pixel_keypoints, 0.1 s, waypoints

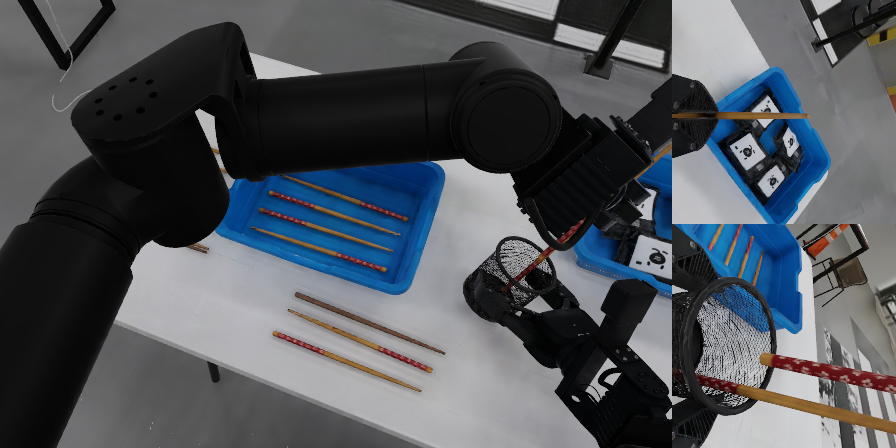R 240 69 800, -35 -56 75, 91 -1 41, 86. L 325 -38 644, 55 0 84, 54 76 -36, 6. Camera 835, 0 -46 -89

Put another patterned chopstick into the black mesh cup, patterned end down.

R719660500648573511684570489 L763438502784457504771439500
